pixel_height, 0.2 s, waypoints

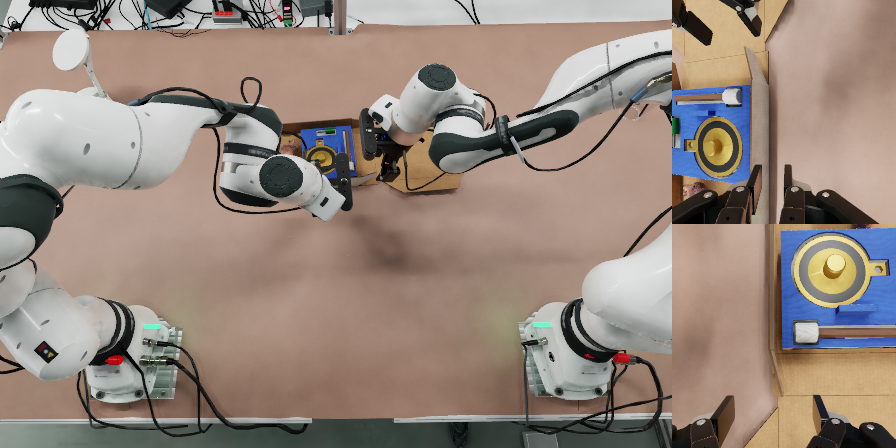R 102 949 511, -25 97 -2, -9 0 100, 70. L -47 907 422, 14 93 35, 8 34 -94, 23. Camera 1037, -1 94 34, 100 1 0

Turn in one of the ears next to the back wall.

R379170078500500500501 L323191128500500500517
